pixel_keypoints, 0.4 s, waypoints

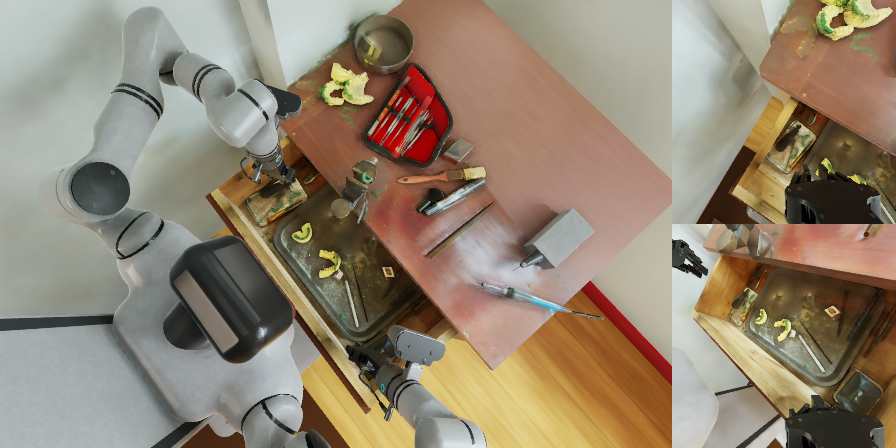R 49 261 824, -34 -10 93, 87 34 36, 0. L -129 -104 853, -3 17 99, 94 34 -3, 20. Camera 842, 0 -21 -98

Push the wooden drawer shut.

R542818446511750448518755450 L434402500451435500432424500
